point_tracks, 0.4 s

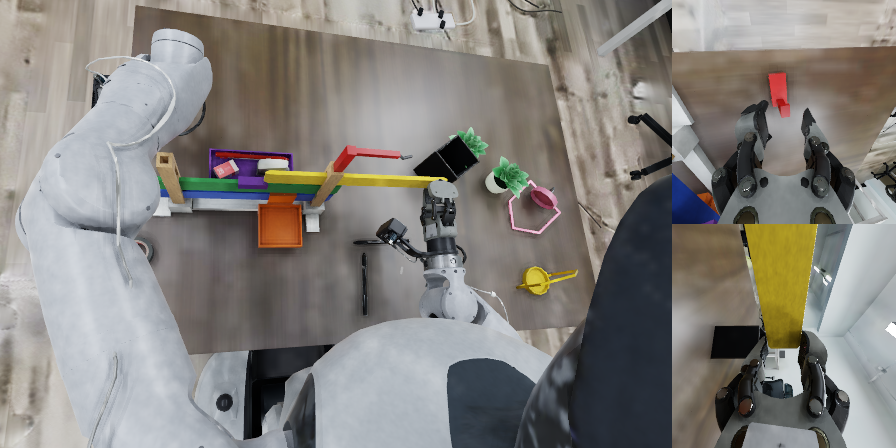R 205 -77 813, -6 -97 23, 26 -24 -94, 44. L -373 -237 826, -50 2 87, 3 -100 5, 43. Camera 875, 26 -24 -94
0: (441.1, 243.7, 0.785)
1: (426.8, 192.1, 0.843)
2: (441.9, 182.1, 0.783)
10: (167.7, 95.0, 0.722)
11: (161.4, 98.0, 0.828)
12: (159.9, 127.1, 0.825)

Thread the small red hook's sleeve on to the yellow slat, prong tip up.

0: (441.1, 243.7, 0.786)
1: (431.7, 188.9, 0.823)
2: (436.4, 185.7, 0.804)
10: (166.8, 98.0, 0.733)
11: (160.1, 110.4, 0.837)
12: (159.6, 119.6, 0.836)
